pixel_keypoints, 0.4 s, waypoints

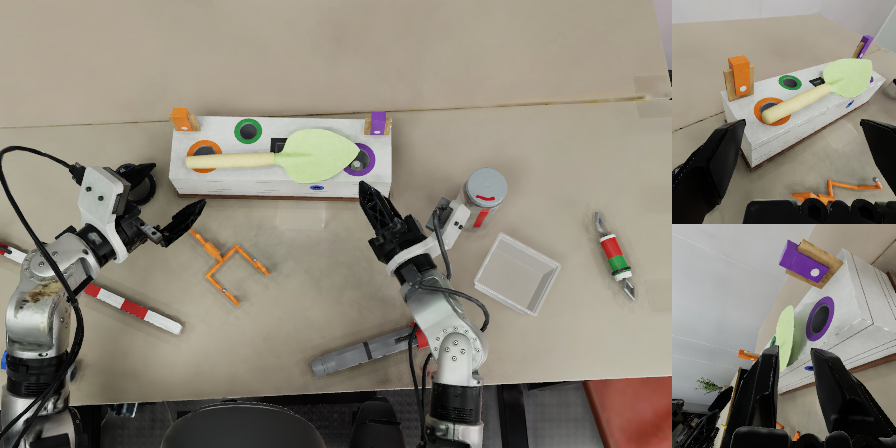R 42 -40 868, -43 -81 39, 39 22 89, 23. L -199 -45 843, 62 -58 52, 78 51 -36, 86. Camera 924, 0 -29 -96

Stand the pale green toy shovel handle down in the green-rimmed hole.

R574568503523445506534457501 L260533500369477500310414500
